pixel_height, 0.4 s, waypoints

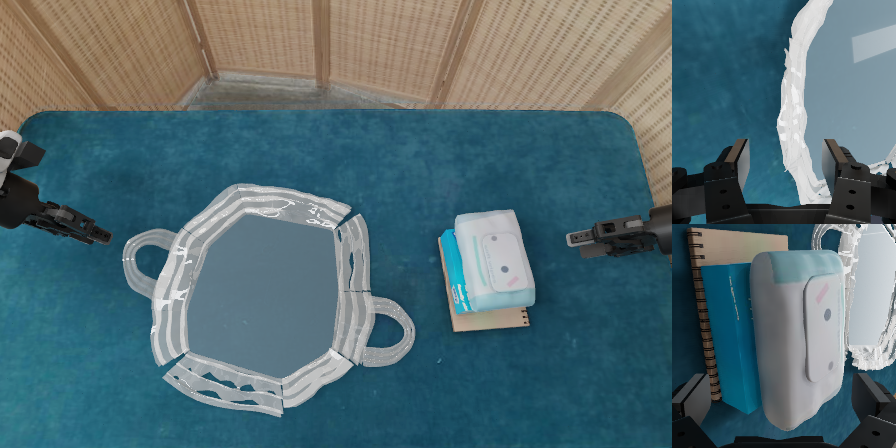R 420 698 219, -76 65 -1, -65 -76 -1, 85. L -392 693 232, 53 84 -13, 82 -55 -18, 45. Camera 856, 2 94 35, 100 -2 0

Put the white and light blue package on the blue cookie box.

R578246158 L093236164500500500501
